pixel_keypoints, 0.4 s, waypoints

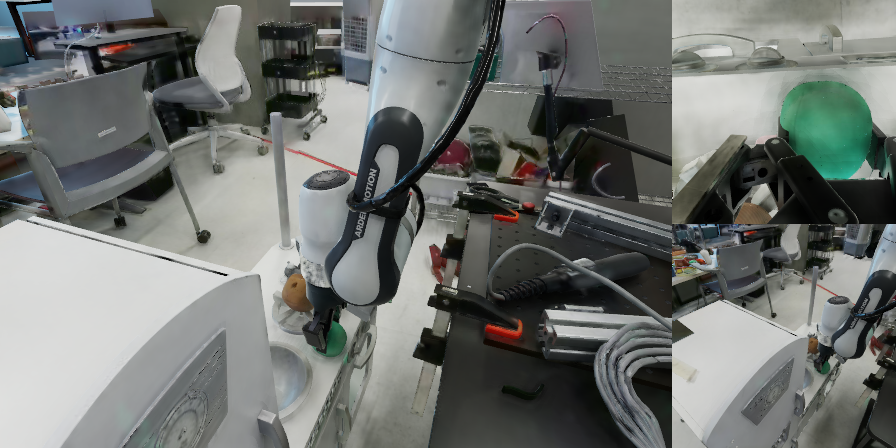R -15 219 760, 0 83 55, -40 50 -76, 51. Camera 620, 0 -84 -55

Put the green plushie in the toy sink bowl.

R481572440485641422476657460
